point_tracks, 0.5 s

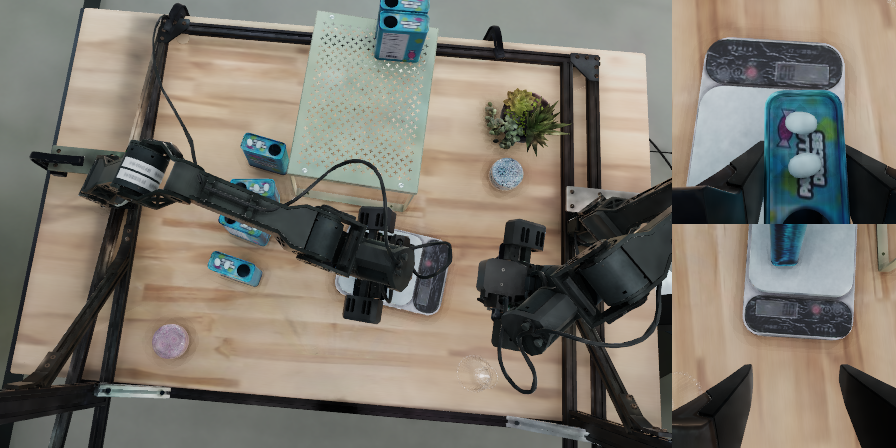R 240 95 819, -39 8 92, 17 -97 16, 46. L 88 83 895, 48 25 84, -16 97 -19, 35. Camera 1010, 1 -21 -98
0: (545.4, 285.9, 0.709)
1: (484.9, 304.7, 0.814)
2: (490.2, 263.7, 0.824)
10: (355.6, 258.8, 0.794)
11: (384.3, 288.0, 0.890)
12: (388.9, 256.5, 0.901)

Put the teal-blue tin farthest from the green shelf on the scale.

0: (545.5, 285.7, 0.709)
1: (485.0, 304.2, 0.814)
2: (490.2, 263.7, 0.824)
10: (356.3, 260.7, 0.804)
11: (385.7, 286.7, 0.900)
12: (389.8, 260.2, 0.908)
